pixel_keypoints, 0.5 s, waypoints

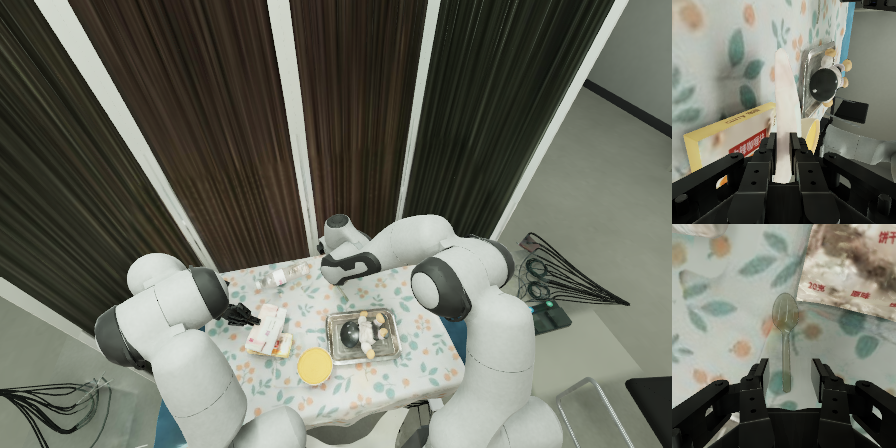R 14 211 1182, 3 67 74, 85 -41 34, 38. L -280 335 1057, 88 43 21, 46 -62 -64, 12. Camera 1092, -3 -67 -74

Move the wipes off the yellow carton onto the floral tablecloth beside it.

R503555500496588498511576502 L336674441376674469375677463
